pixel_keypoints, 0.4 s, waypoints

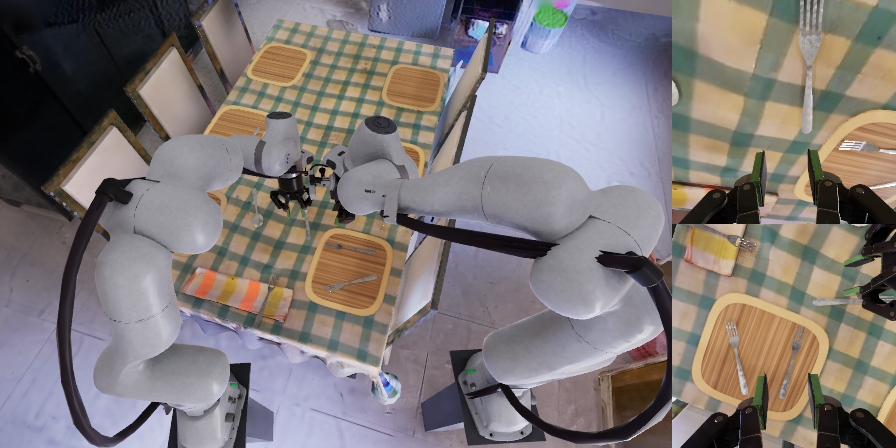R 5 -26 1063, -26 52 81, -12 -85 51, 39. L -129 -35 1236, 5 73 68, 100 -9 2, 40. Camera 1134, -1 -51 -86

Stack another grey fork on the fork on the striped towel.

R572423422546471436555442439 L466439548476483541462484540
